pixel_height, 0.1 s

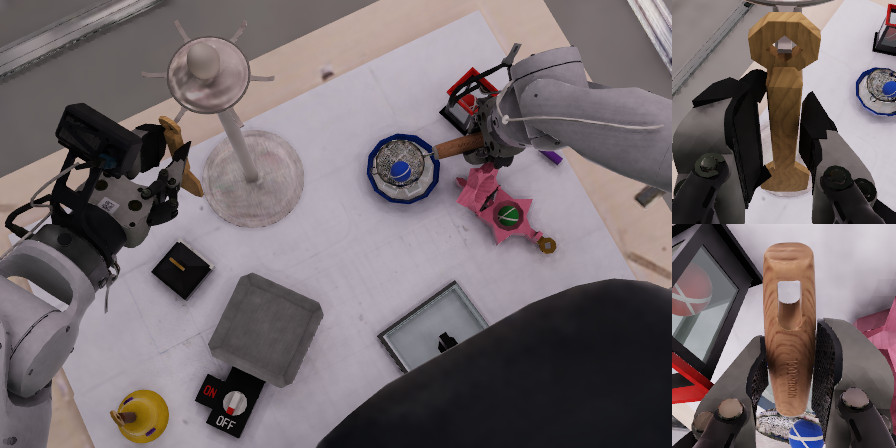R 200 1076 354, -17 98 13, 27 18 -95, 23. L -166 785 251, 47 38 80, 86 -1 -51, 14. Camera 1134, 0 98 21, 100 0 0

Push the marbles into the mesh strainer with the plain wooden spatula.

R478140058500500500486 L178144344505500497486
